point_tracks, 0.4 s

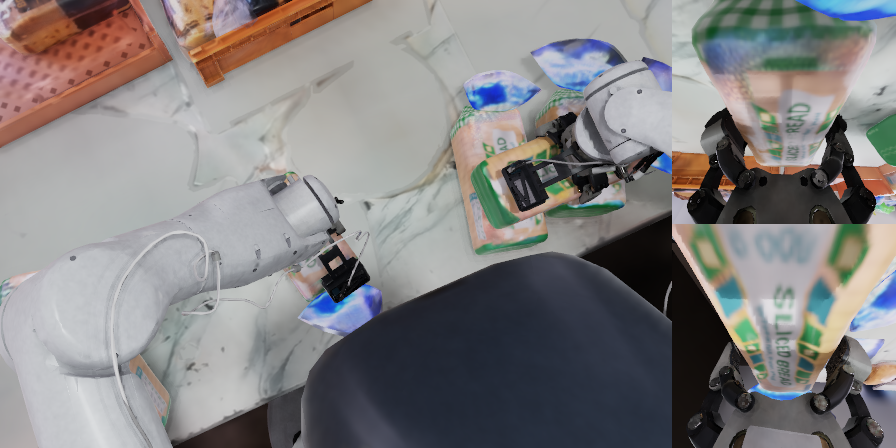R 359 -92 905, 7 15 99, -38 -91 17, 120. L -54 28 986, 0 16 99, -81 58 -9, 111. Camera 1072, 0 -17 -99
0: (593.6, 142.7, 0.787)
1: (585.7, 205.6, 0.893)
2: (545.3, 125.8, 0.917)
10: (299.7, 230.0, 0.868)
11: (272.6, 262.9, 0.980)
12: (335.4, 218.4, 0.992)

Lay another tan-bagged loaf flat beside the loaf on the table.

0: (591.1, 145.0, 0.797)
1: (577.6, 195.8, 0.906)
2: (549.4, 138.6, 0.924)
10: (299.4, 231.6, 0.876)
11: (270.3, 266.0, 0.988)
12: (336.9, 218.8, 1.002)
